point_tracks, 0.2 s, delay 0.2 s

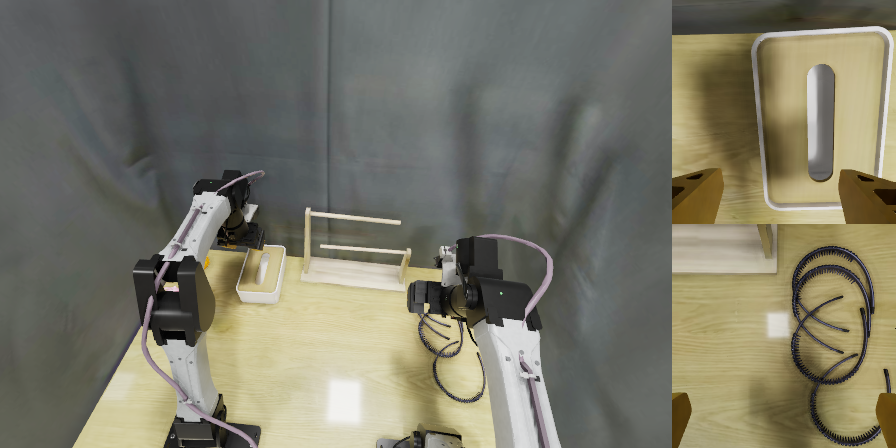R 226 168 633, 1 26 97, 100 9 -3, 94. L -257 61 822, -3 53 85, 99 10 -3, 57. Camera 808, 3 -68 -73
0: (462.2, 300.8, 0.517)
1: (413.4, 298.5, 0.635)
2: (465.9, 303.6, 0.631)
10: (233.7, 223.0, 0.721)
11: (258.7, 247.0, 0.821)
12: (231.8, 244.2, 0.824)

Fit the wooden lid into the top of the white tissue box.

done
